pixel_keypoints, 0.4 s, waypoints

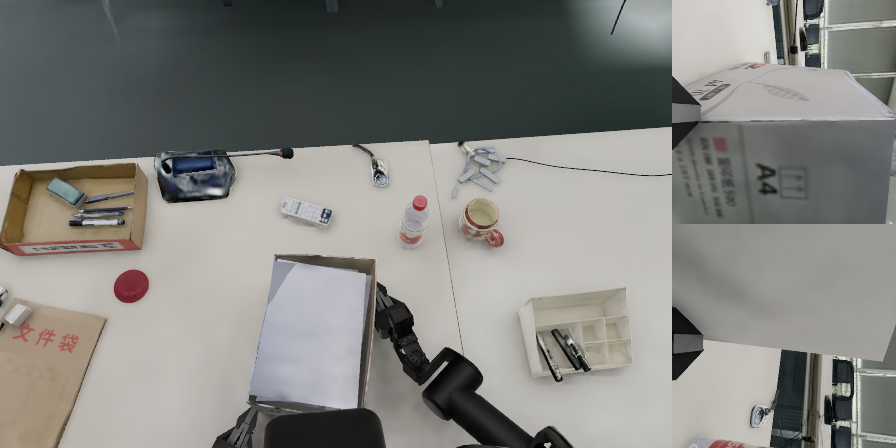R 90 151 1291, -40 -73 55, 91 -40 14, 0. L -185 421 1195, 43 -80 41, 90 39 -18, 0. Camera 1325, -2 -39 -92

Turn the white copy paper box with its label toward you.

R561655500533596500540591500 L388858500421788500413781500
